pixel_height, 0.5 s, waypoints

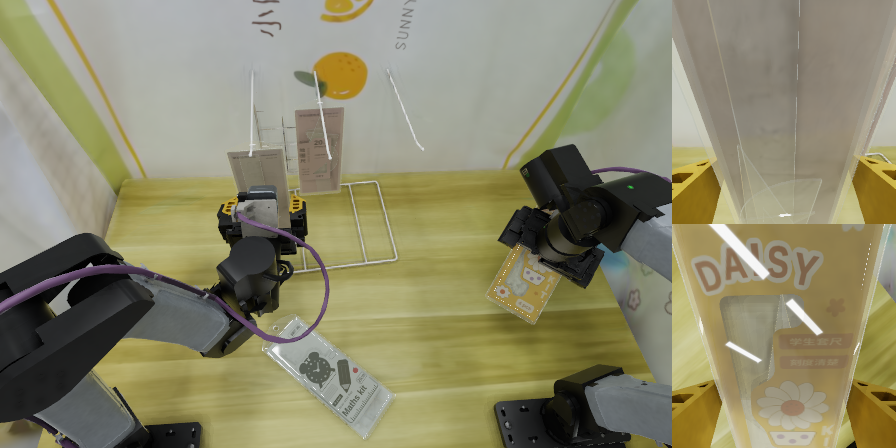R 353 561 331, 24 92 32, 81 0 -59, 83. L -103 543 411, -5 3 100, 100 -1 5, 83. Camera 709, 2 83 56, 100 -3 0

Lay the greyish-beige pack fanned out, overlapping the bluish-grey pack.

R541253148500500500482 L259214179502496501482
